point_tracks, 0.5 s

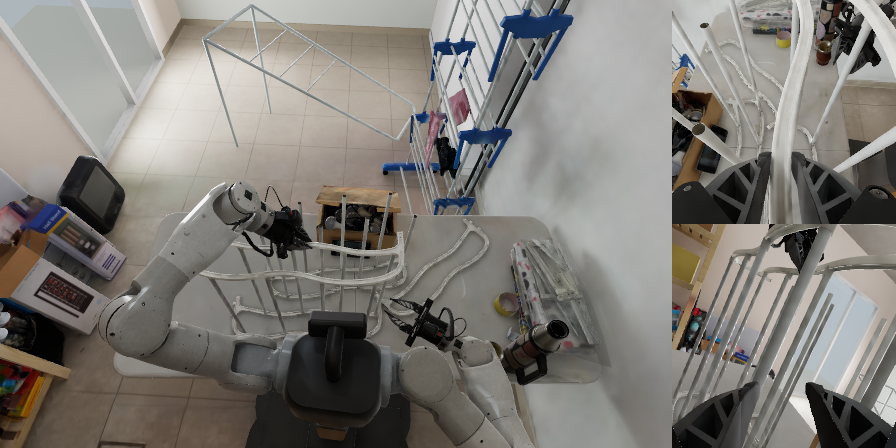R 164 247 1065, -88 -44 20, 46 -88 11, 36. L -79 56 995, 63 42 66, 1 84 -54, 14. Camera 1379, 1 -56 -83
0: (429.6, 328.1, 1.041)
1: (387.5, 316.5, 1.062)
2: (396.0, 299.3, 1.068)
10: (274.9, 226.1, 0.916)
11: (306.9, 249.7, 0.986)
12: (307.3, 238.9, 1.004)

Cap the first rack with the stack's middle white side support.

0: (429.6, 328.1, 1.041)
1: (387.5, 316.4, 1.062)
2: (396.0, 299.3, 1.068)
10: (274.1, 227.3, 0.922)
11: (306.8, 248.3, 0.993)
12: (307.1, 242.0, 1.004)
